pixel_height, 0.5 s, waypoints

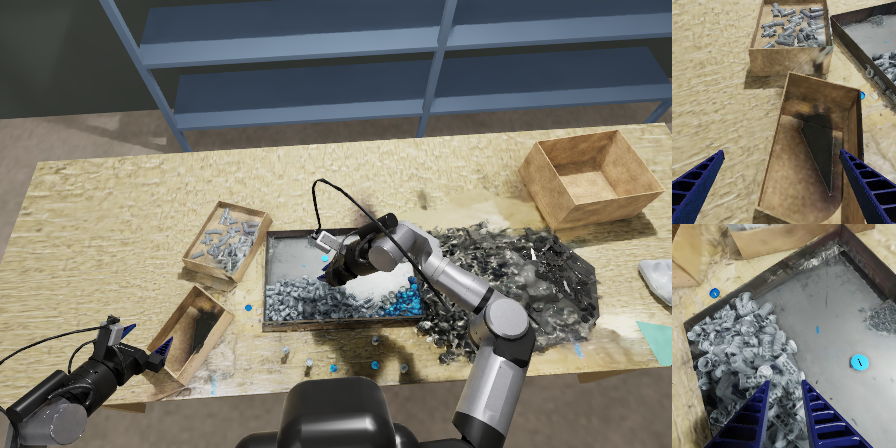R -63 1021 408, -66 74 10, 39 23 89, 30. L -470 972 239, 26 59 76, 95 -2 -31, 103. Camera 1105, -2 88 48, 100 2 0

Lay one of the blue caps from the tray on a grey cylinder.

R327254046503521452501 L151333133500500500501
